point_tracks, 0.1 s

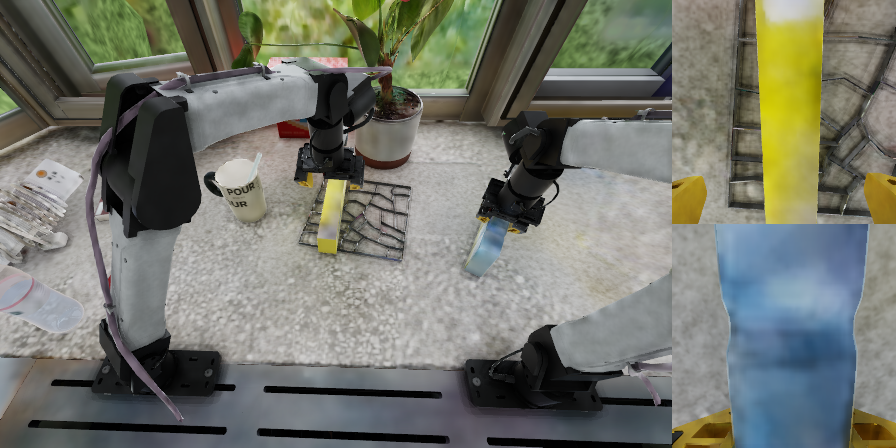R 338 -5 615, 12 45 89, 86 40 -32, 33. L -11 -88 630, 3 43 90, 99 8 -7, 81. Camera 560, -1 -60 -80
0: (522.6, 190.0, 0.509)
1: (484.3, 216.6, 0.623)
2: (510.3, 226.8, 0.606)
10: (327.6, 145.7, 0.522)
11: (354.3, 184.5, 0.626)
12: (307.9, 181.4, 0.634)

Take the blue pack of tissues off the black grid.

0: (522.6, 190.1, 0.509)
1: (485.0, 216.9, 0.623)
2: (509.6, 226.5, 0.607)
10: (327.6, 146.7, 0.524)
11: (354.2, 185.3, 0.628)
12: (307.9, 182.1, 0.636)
